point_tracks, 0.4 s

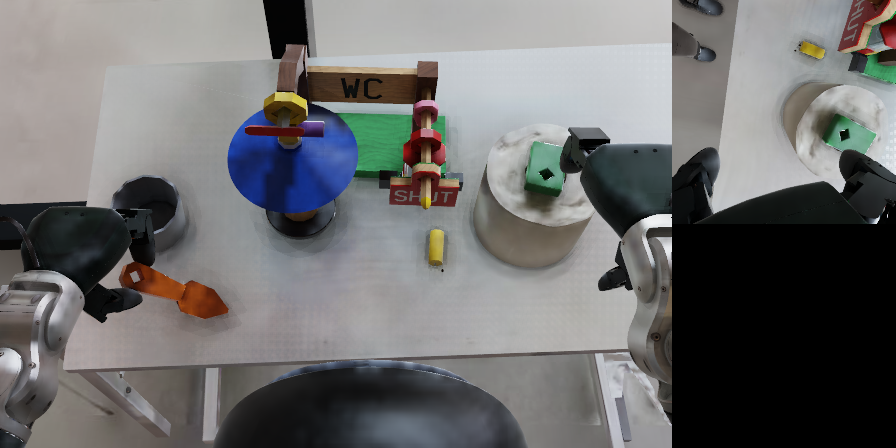R 223 -3 682, -12 33 94, -22 -93 30, 95, tips -20 28 130, -23 138 129, -50 44 61. L -196 53 745, 42 44 80, 26 -90 36, 25, tips 26 70 121, 30 103 127, 53 42 46. Camera 766, -3 -46 -89
0: (652.6, 167.1, 0.570)
1: (605.3, 281.7, 0.665)
2: (564.8, 163.0, 0.699)
3: (-0.020, 0.028, 0.130)
4: (-0.023, 0.138, 0.129)
5: (-0.050, 0.044, 0.061)
10: (48.6, 224.3, 0.649)
11: (144.7, 256.8, 0.753)
12: (128.4, 299.3, 0.736)
13: (0.026, 0.070, 0.121)
14: (0.030, 0.103, 0.127)
15: (0.053, 0.042, 0.046)

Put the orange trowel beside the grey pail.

0: (652.6, 167.1, 0.570)
1: (605.3, 281.6, 0.665)
2: (564.8, 163.0, 0.699)
10: (14.5, 244.6, 0.682)
11: (115.2, 283.0, 0.775)
12: (111.5, 301.2, 0.766)
